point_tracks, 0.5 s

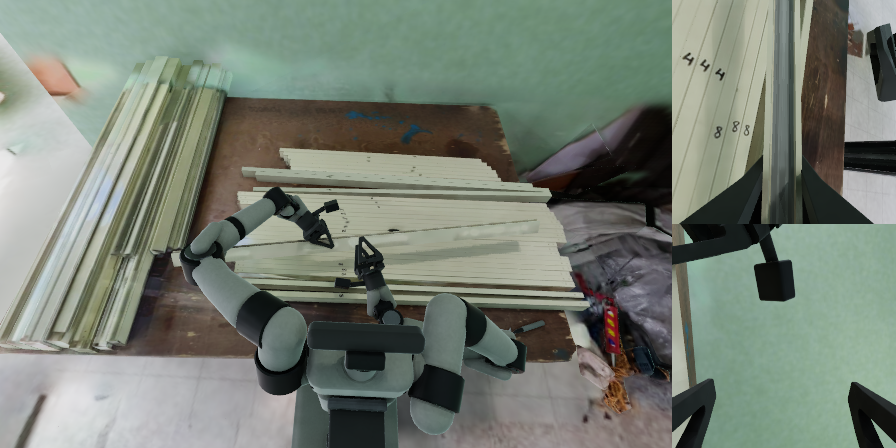R 71 60 1039, -32 -90 29, 6 -32 -94, 79. L -18 62 1131, 67 66 35, 11 37 -92, 18. Camera 1185, 0 -53 -85
0: (375.2, 284.1, 1.005)
1: (358.5, 249.0, 1.086)
2: (362.8, 239.8, 0.992)
10: (303.7, 218.4, 1.090)
11: (330.9, 246.3, 1.114)
12: (329.8, 241.3, 1.149)

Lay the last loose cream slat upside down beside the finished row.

0: (375.2, 284.1, 1.005)
1: (358.5, 249.1, 1.086)
2: (362.8, 239.8, 0.992)
10: (309.1, 206.5, 1.063)
11: (338.9, 234.2, 1.063)
12: (338.3, 233.8, 1.083)
